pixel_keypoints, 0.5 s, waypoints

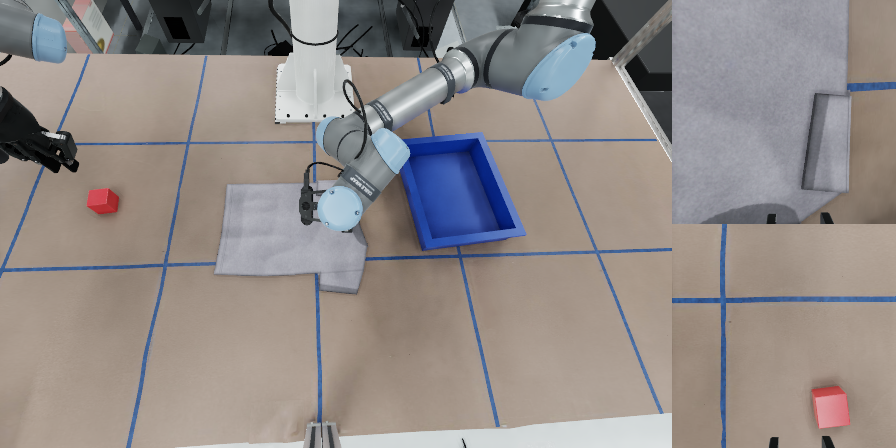R -567 -122 641, -5 41 91, -100 2 -6, 34. L 34 -54 827, 10 -10 99, 0 -100 -10, 34. Camera 803, 5 -41 -91

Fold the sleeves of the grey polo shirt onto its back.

R177353500245413500215413500 L521551391518549417516586384
